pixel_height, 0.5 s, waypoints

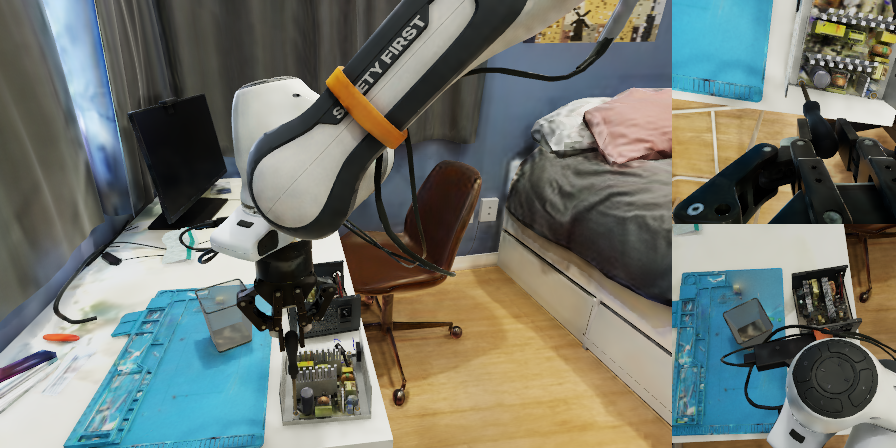R -73 366 433, 0 100 0, 97 0 24, 21. Camera 535, -1 40 92, 100 2 0

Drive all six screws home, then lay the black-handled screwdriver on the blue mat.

R291340167499502500480
